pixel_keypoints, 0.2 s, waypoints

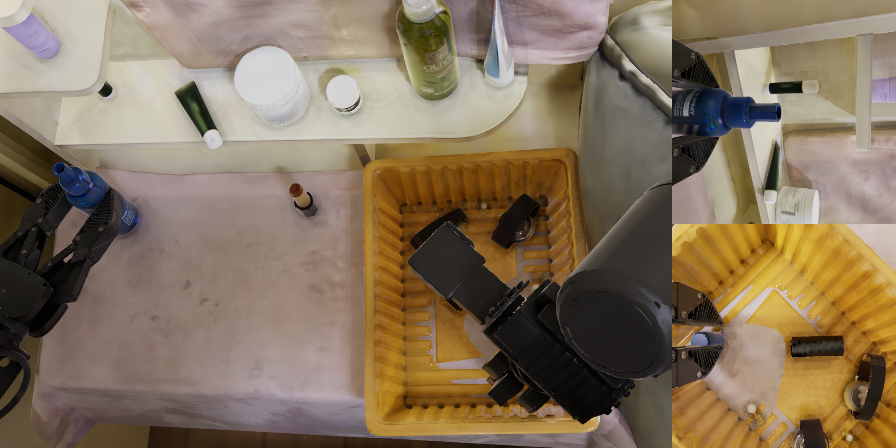R 178 132 820, 7 22 97, 70 -70 11, 18. L -256 -32 902, 46 -80 39, 88 36 -30, 41. Camera 866, -20 -29 -93

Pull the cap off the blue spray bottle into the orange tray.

R704690500674719501693690499 L192595500279467502242442498
